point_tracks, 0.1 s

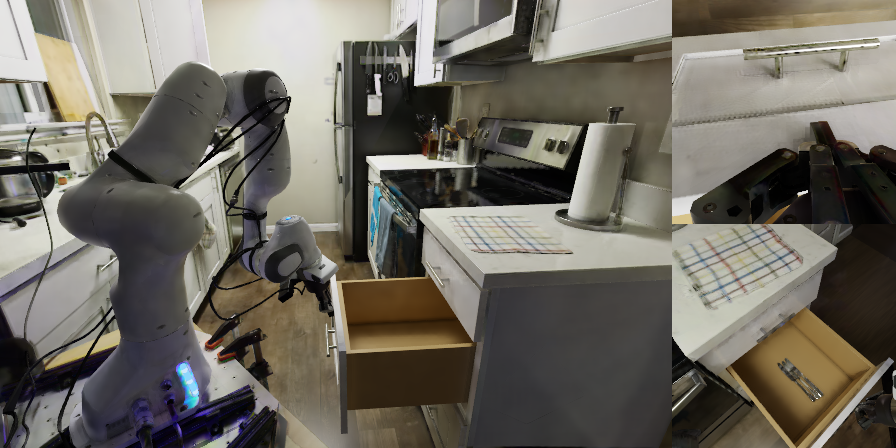R -15 274 1008, 31 83 47, -5 -48 88, 0. Camera 367, -2 -94 -35
0: (318.3, 283.7, 0.951)
1: (331.3, 314.8, 0.999)
2: (331.1, 310.2, 1.016)

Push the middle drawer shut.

0: (344.2, 283.1, 0.960)
1: (359.2, 312.1, 1.010)
2: (358.5, 307.4, 1.027)
